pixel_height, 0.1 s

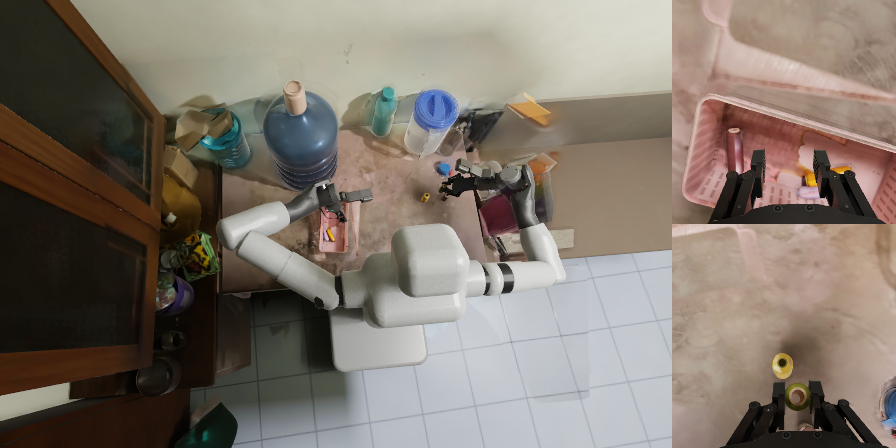R 424 1265 535, -66 72 19, 27 -1 96, 18. L 32 1305 437, 23 97 9, 24 3 -97, 37. Camera 1419, 0 96 29, 100 0 0

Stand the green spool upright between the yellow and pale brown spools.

R444187154500500500486 L336224098492495517502
